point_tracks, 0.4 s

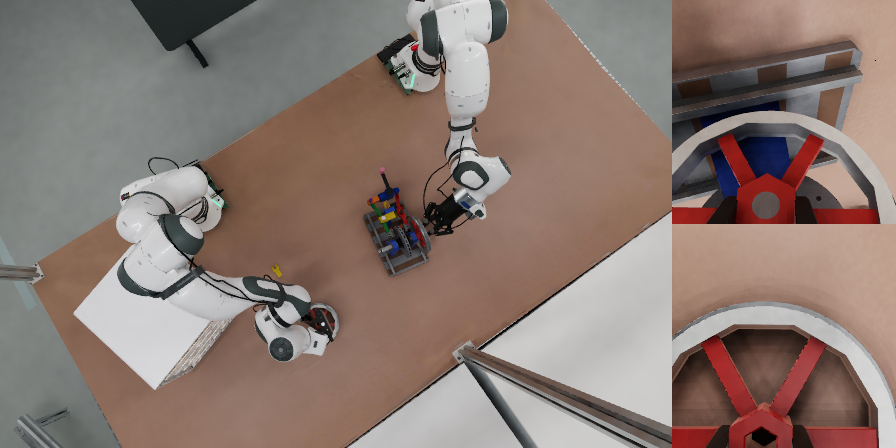R -70 370 1390, 24 6 97, 47 86 -16, 31. L 318 26 1361, -55 59 59, 39 81 -44, 31. Camera 1466, -1 -18 -98
0: (306.7, 332.4, 1.273)
1: (313.6, 318.8, 1.394)
2: (320.2, 331.5, 1.385)
10: (449.2, 210.9, 1.290)
11: (428.3, 237.1, 1.350)
12: (421.3, 225.5, 1.372)

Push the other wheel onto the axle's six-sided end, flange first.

0: (306.4, 332.2, 1.272)
1: (315.3, 322.4, 1.390)
2: (317.9, 327.4, 1.387)
10: (449.2, 210.9, 1.290)
11: (426.1, 233.6, 1.356)
12: (423.3, 228.9, 1.365)
